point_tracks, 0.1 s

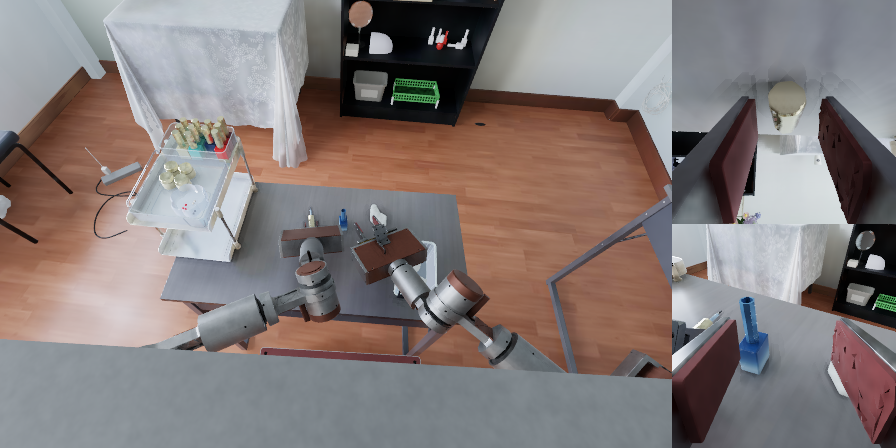R 77 2 815, -36 -58 73, 92 -33 20, 45. L -69 7 901, -8 -29 95, -99 9 -5, 29. Base. Head 3 58. Camera 790, 0 -53 -85
0: (389.1, 255.7, 0.728)
1: (354.7, 229.1, 0.809)
2: (377.6, 220.7, 0.822)
10: (311.8, 241.0, 0.787)
11: (302.8, 227.4, 0.900)
12: (320.3, 225.7, 0.903)
base: (0.000, 0.000, 0.000)
head: (0.052, 1.012)

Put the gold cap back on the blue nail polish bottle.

0: (389.1, 255.7, 0.728)
1: (354.8, 229.1, 0.809)
2: (377.7, 220.7, 0.822)
10: (311.6, 241.0, 0.785)
11: (302.6, 227.3, 0.898)
12: (320.4, 225.6, 0.900)
base: (0.000, 0.000, 0.001)
head: (0.051, 1.011)
